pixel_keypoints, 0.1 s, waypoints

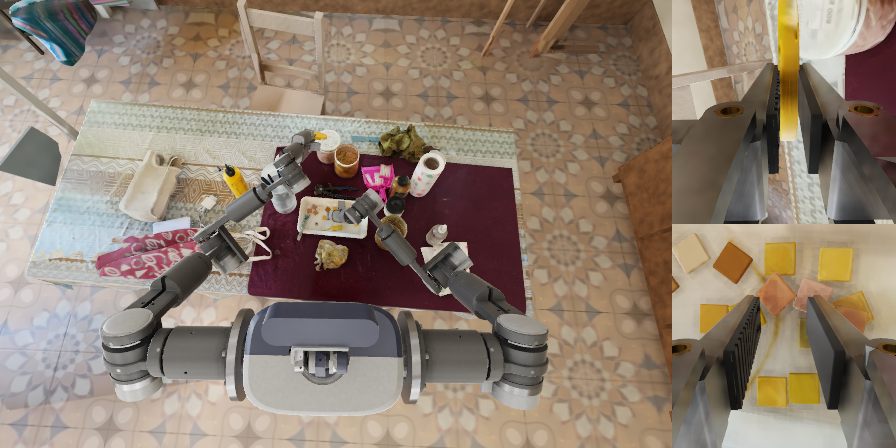R 3 -31 1327, -14 -2 99, 99 1 14, 26. L -85 -308 1219, 17 -41 89, -17 88 44, 9. Camera 1271, 1 -33 -94

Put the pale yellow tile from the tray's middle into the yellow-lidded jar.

R505490499493490499508490500 L469381496477373494478366498
